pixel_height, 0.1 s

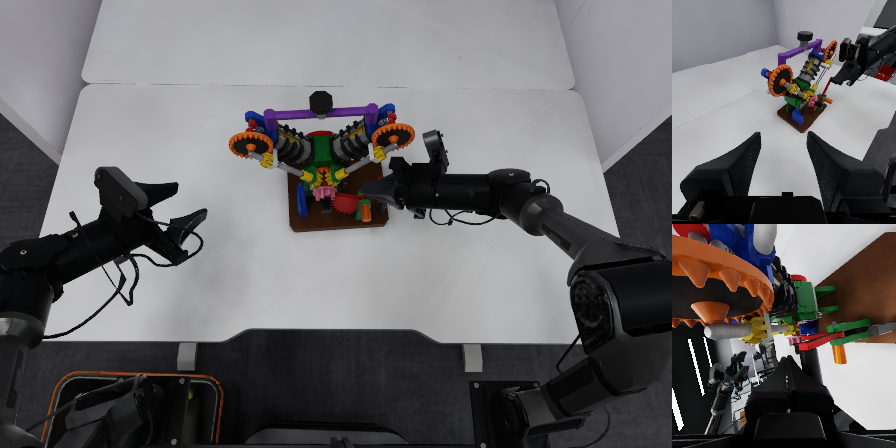R 68 673 349, -88 41 24, 39 91 -12, 0. L -222 613 291, 58 49 65, 74 1 -67, 59. Camera 849, 1 92 39, 100 -2 0

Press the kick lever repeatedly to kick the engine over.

R370188176 L185203237500500499501
